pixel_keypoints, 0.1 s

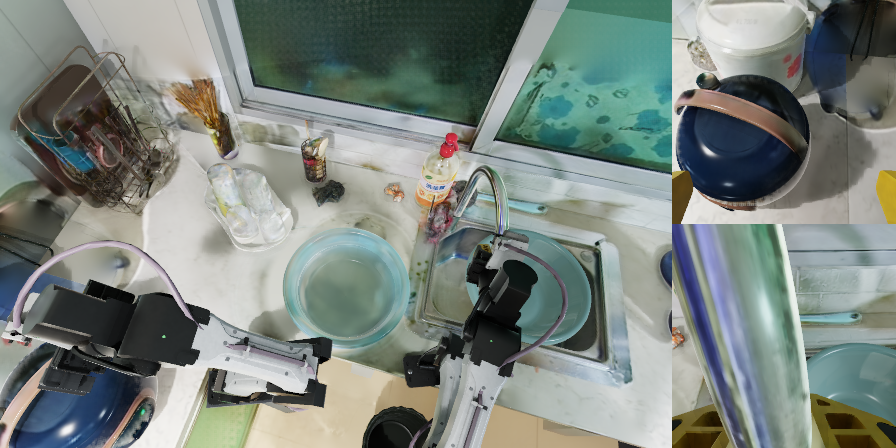R 334 58 807, 30 -57 76, 95 26 -18, 22. L -394 169 572, -79 20 58, 13 -87 48, 94. Camera 972, -1 -49 -87

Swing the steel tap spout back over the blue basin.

R669590509668532505685544503 L275663500
